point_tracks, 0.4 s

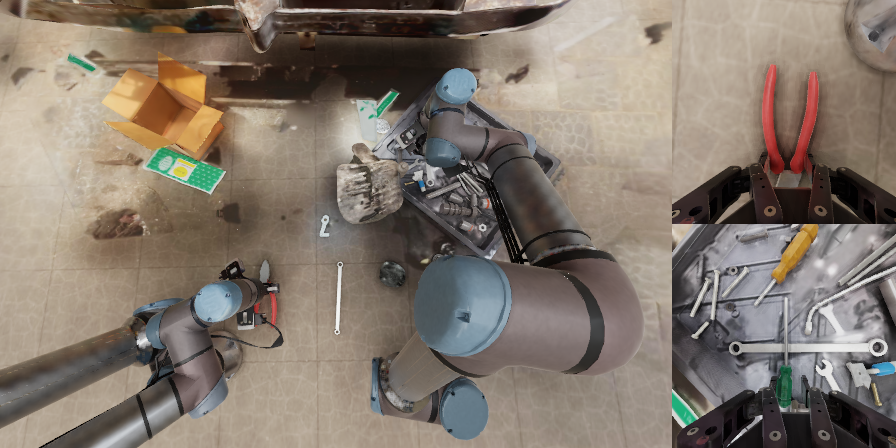R 266 -272 819, 2 7 100, 3 100 -7, 34. L -230 203 779, 2 16 99, -100 8 1, 52. Camera 814, -2 -16 -99
0: (426.9, 127.5, 0.700)
1: (413.9, 136.2, 0.821)
2: (414.7, 151.8, 0.818)
10: (250.9, 291.3, 0.660)
11: (253.6, 287.8, 0.779)
12: (275.8, 286.1, 0.778)

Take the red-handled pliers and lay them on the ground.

0: (426.8, 127.3, 0.704)
1: (413.9, 136.1, 0.826)
2: (414.7, 151.6, 0.822)
10: (250.8, 291.6, 0.661)
11: (250.6, 288.3, 0.780)
12: (278.4, 286.2, 0.779)
